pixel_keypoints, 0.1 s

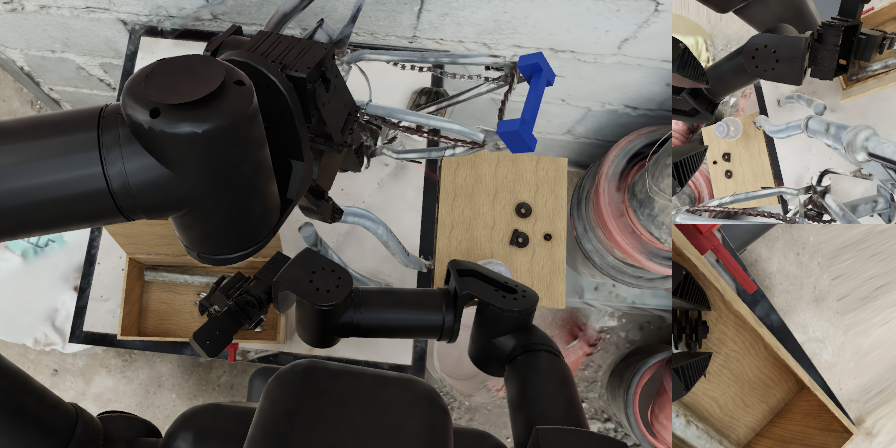R -220 171 1011, -52 35 78, -66 -74 -10, 34. L 6 -41 621, 24 30 92, 37 -91 20, 49. Camera 1051, 0 -22 -98

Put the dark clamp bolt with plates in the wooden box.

R405616501392659501368621500 L475377500518402501493491500
